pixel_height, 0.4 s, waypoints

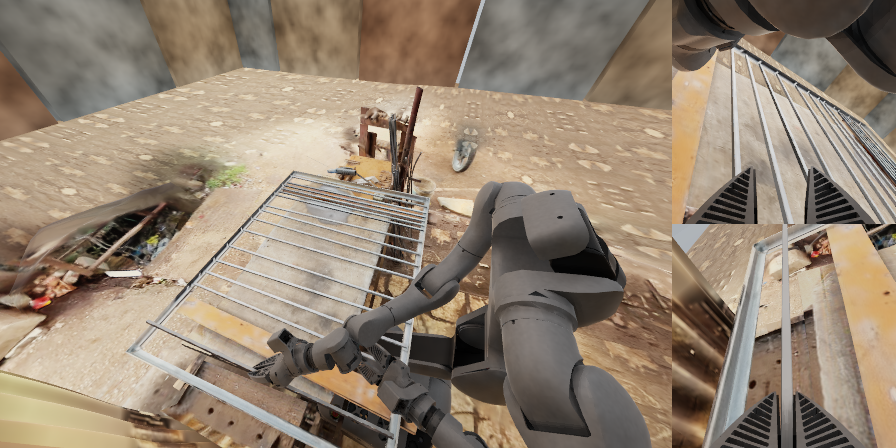R -251 830 207, -79 61 0, 31 40 86, 11. L 64 769 261, -63 27 73, 49 -59 64, 43. Camera 901, 0 69 72, 100 0 0

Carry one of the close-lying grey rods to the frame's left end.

R250375077500500502489 L360349123499500498501
